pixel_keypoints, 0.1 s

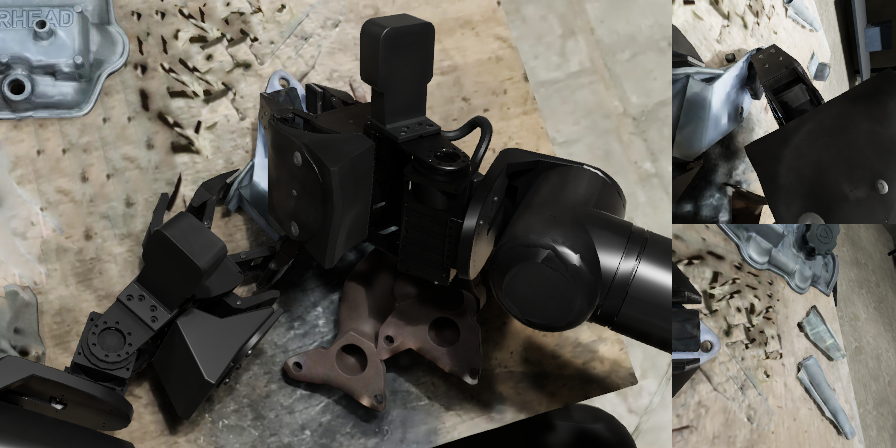R -39 -106 843, -53 -47 70, 84 -25 47, 40. L -64 -16 847, 54 -59 60, 76 65 -4, 66. Camera 851, 12 -21 -97

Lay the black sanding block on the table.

R533407501423334496488313502 L345599500448498501411450499
